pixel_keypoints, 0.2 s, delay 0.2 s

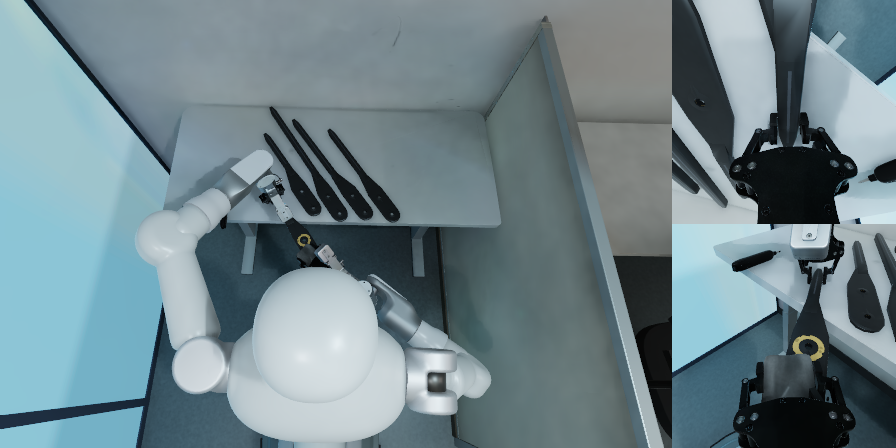R -92 101 1231, -69 -43 58, 67 -68 29, 58. L -215 -90 1312, 3 25 97, -84 53 -12, 24. Camera 1202, 2 -38 -93

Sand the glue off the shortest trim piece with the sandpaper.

R505587492473570495486550492 L433445500436466501443458499
